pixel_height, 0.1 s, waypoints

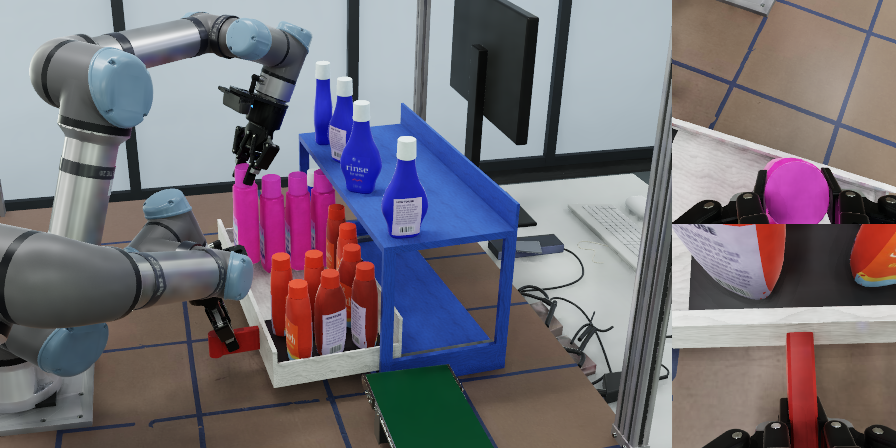R -196 939 1451, 30 95 8, 27 0 -96, 18. L -192 732 1758, -35 91 -24, -56 0 83, 42. Camera 1005, 0 43 90, 100 0 0

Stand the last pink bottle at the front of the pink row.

R232340070501500499483 L245190242500501500513
